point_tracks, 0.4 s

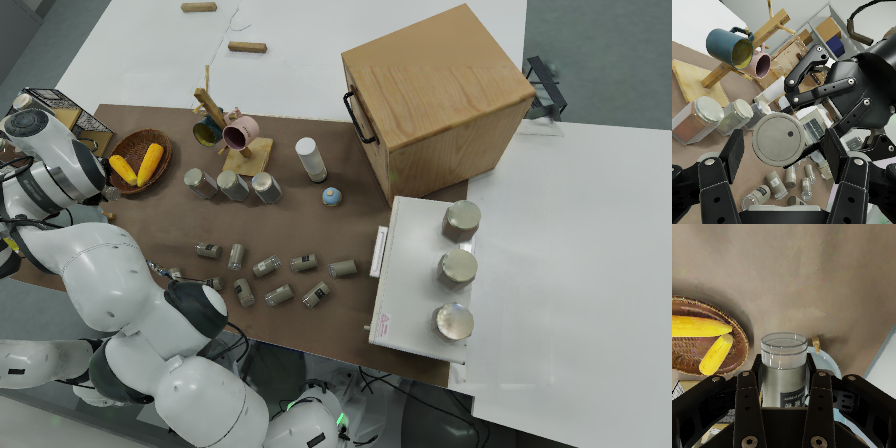R -653 -90 894, -25 29 93, -16 93 -33, 40. L -692 -95 884, 93 -35 5, 14 24 -96, 68. Camera 936, -17 -35 -92
0: (85.2, 174.2, 0.783)
1: (109.9, 183.1, 0.904)
2: (101.5, 202.0, 0.884)
10: (47.4, 205.1, 0.878)
11: (79.1, 192.5, 0.842)
12: (98.3, 188.1, 0.926)

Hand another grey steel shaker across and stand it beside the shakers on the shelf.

0: (85.2, 174.2, 0.783)
1: (107.2, 189.3, 0.897)
2: (104.4, 195.6, 0.891)
10: (47.2, 205.2, 0.879)
11: (83.5, 191.4, 0.861)
12: (94.2, 189.0, 0.907)
